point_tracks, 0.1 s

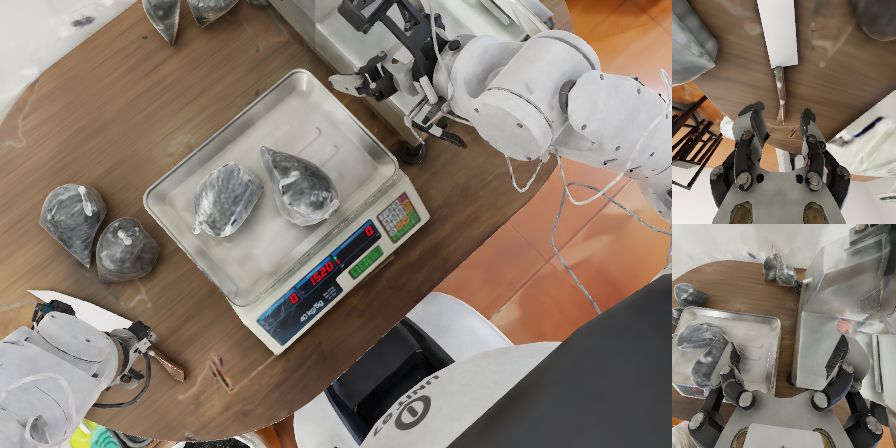R 33 -224 630, -62 -44 65, 64 -76 11, 120. L -305 199 794, 0 17 99, 52 -84 15, 46. Camera 875, 0 -18 -98
0: (435.8, 65.8, 0.552)
1: (326.4, 84.4, 0.622)
2: (398.6, 2.6, 0.637)
10: (106.3, 358.4, 0.676)
11: (152.4, 333.1, 0.799)
12: (128.0, 370.4, 0.789)

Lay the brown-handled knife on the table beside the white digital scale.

10: (110.0, 362.8, 0.682)
11: (155.4, 337.9, 0.805)
12: (131.5, 374.1, 0.796)
